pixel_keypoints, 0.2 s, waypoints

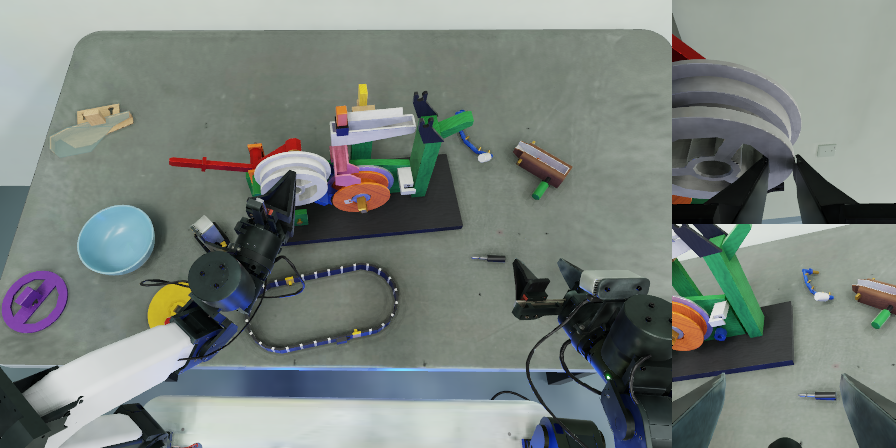R 286 59 686, -22 -59 77, 96 2 29, 69. L -64 -60 697, 39 -86 32, -1 -35 -94, 16. Camera 851, -1 -43 -90

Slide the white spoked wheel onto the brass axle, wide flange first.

R757661500676563499731563501 L419543504457428515458438494
